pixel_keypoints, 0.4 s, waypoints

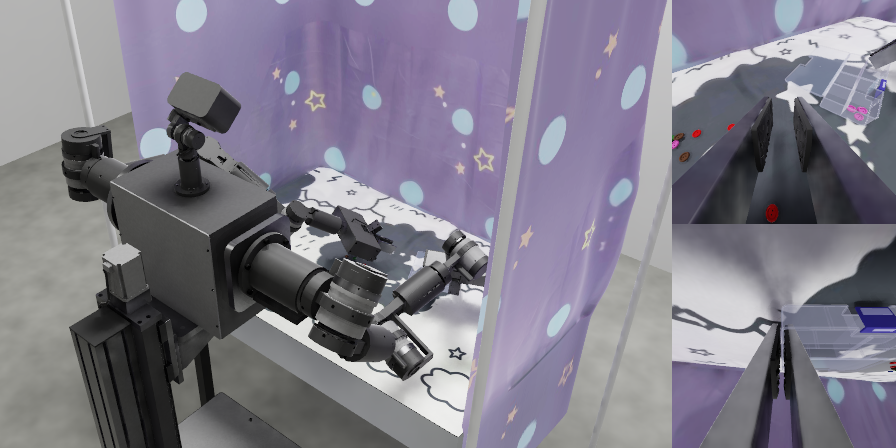R 316 152 1959, 18 37 91, -95 -16 25, 2. L 140 59 2037, 78 30 55, 30 58 -75, 16. Camera 1260, 0 -83 -56

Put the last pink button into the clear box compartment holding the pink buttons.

R621566500626588500619587499 L503483543530509555525502550
